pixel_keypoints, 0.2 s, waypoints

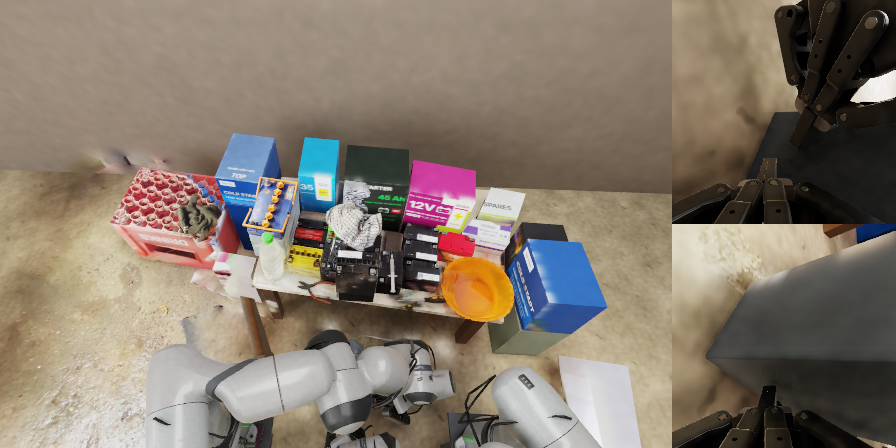R 44 616 1297, -8 -35 94, 14 -93 -33, 0. L 75 604 1330, -80 35 48, -59 -55 -59, 0. Camera 1490, -1 -55 -83

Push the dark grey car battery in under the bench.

R517815500513772498513768501 L551751498520757498523759498
